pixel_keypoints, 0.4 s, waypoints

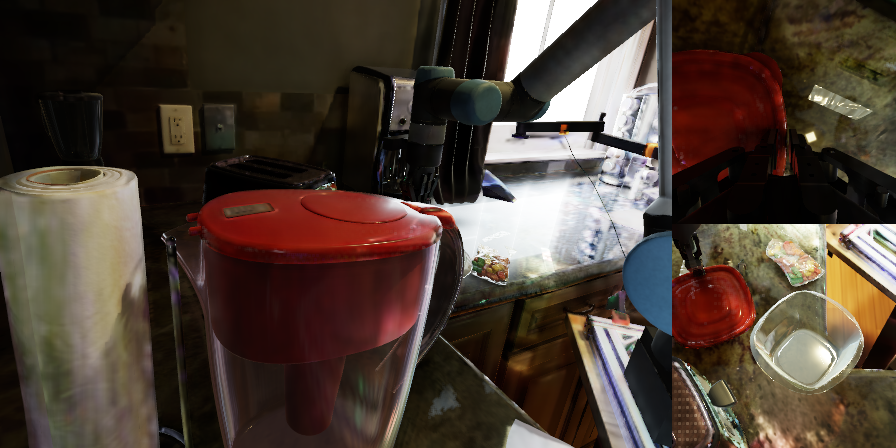R 182 -31 912, -5 93 37, 68 -23 69, 10. Camera 370, 6 -93 -37

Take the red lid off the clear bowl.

R585424512576501515580499507
